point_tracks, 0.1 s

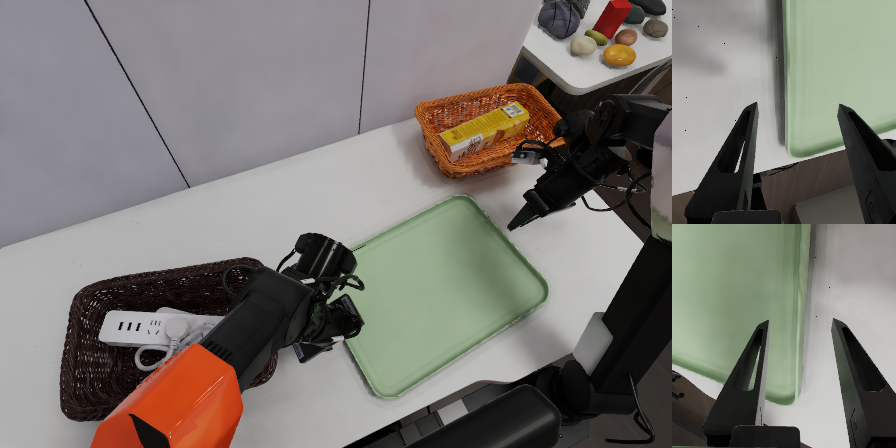R 344 0 713, -39 57 72, 80 -17 57, 37. L 10 179 604, 34 41 85, 83 -56 -6, 49. Camera 666, 0 -51 -86
0: (571.6, 182.4, 0.626)
1: (510.2, 226.6, 0.697)
2: (526.2, 221.3, 0.729)
10: (312.9, 321.6, 0.502)
11: (360.0, 324.5, 0.602)
12: (324.1, 347.9, 0.606)

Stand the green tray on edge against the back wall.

0: (565.2, 186.8, 0.635)
1: (506.3, 229.9, 0.707)
2: (520.3, 225.2, 0.736)
10: (314.5, 323.2, 0.514)
11: (355.2, 329.7, 0.614)
12: (329.7, 346.2, 0.617)
